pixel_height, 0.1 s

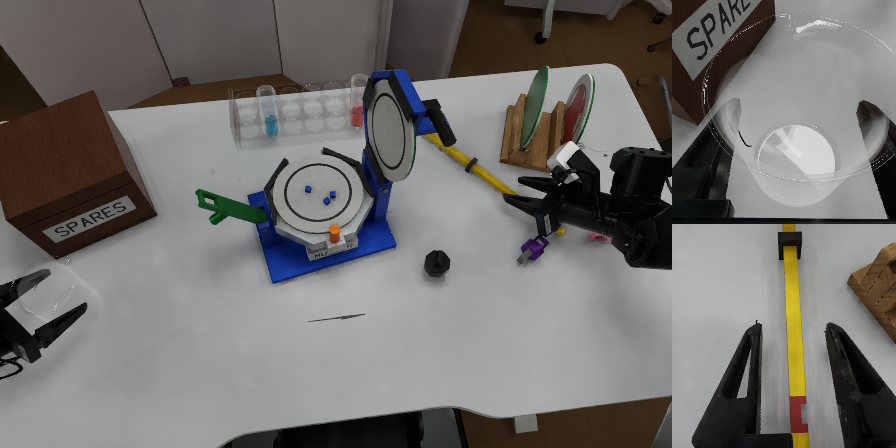R 292 689 409, -62 51 59, 69 0 73, 37. L -380 656 224, 58 35 74, 79 0 -62, 73. Camera 721, 0 89 45, 100 0 0

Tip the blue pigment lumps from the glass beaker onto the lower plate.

R519190032500500500501 L059296061500500499489
